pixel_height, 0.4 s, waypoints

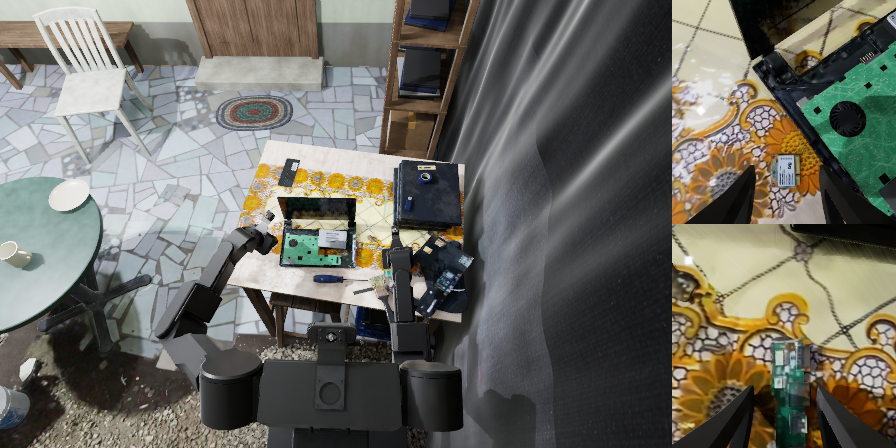R 191 1249 601, 7 87 48, 99 -10 4, 42. L -247 1212 655, 35 81 46, 79 0 -61, 44. Camera 1265, -1 86 51, 100 2 0

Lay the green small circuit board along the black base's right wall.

R397256016500501500501 L271239053500500500501
